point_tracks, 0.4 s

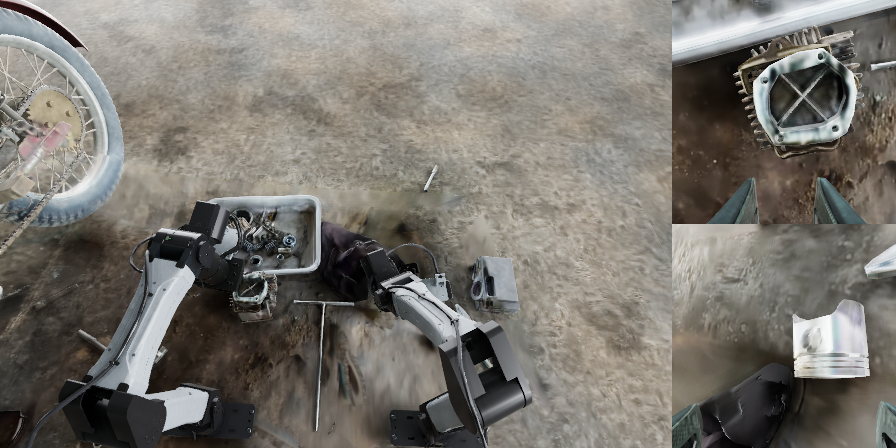R 208 161 948, 55 3 84, 19 97 -16, 80. L -234 122 829, 5 34 94, 98 16 -11, 28. Camera 972, -1 -55 -84
0: (399.9, 294.2, 0.848)
1: (414.9, 268.5, 0.956)
2: (423.8, 308.2, 0.940)
10: (209.0, 266.9, 0.716)
11: (239.2, 281.9, 0.826)
12: (218.5, 278.1, 0.831)

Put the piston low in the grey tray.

0: (401.7, 294.0, 0.847)
1: (417.4, 268.1, 0.954)
2: (426.6, 308.1, 0.938)
10: (209.1, 266.9, 0.716)
11: (239.4, 281.9, 0.826)
12: (218.4, 278.1, 0.832)
